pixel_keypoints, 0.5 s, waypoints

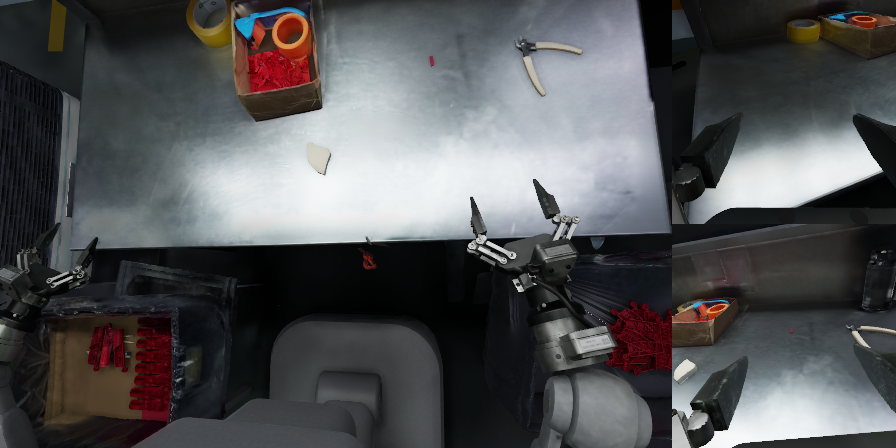R 243 -48 580, -19 -90 40, 95 -27 -14, 88. L -504 15 778, 36 -86 37, 93 31 -18, 88. Camera 781, -20 -11 -97

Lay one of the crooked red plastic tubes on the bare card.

L190669616245598635206587637
